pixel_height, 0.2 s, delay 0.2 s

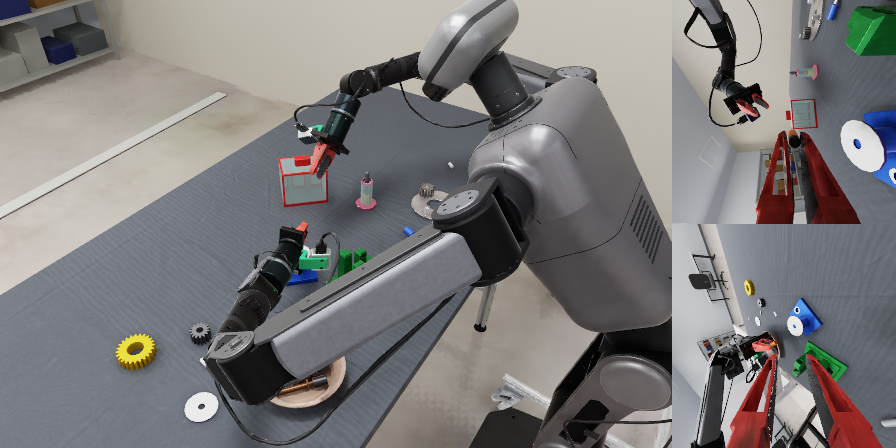R -41 694 1067, -41 67 -62, 45 74 50, 32. L -73 753 912, 31 11 94, -8 99 -9, 11. Camera 906, 0 63 78, 100 0 0

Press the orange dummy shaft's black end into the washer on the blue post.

R319171212500500500501 L321242151510518508489
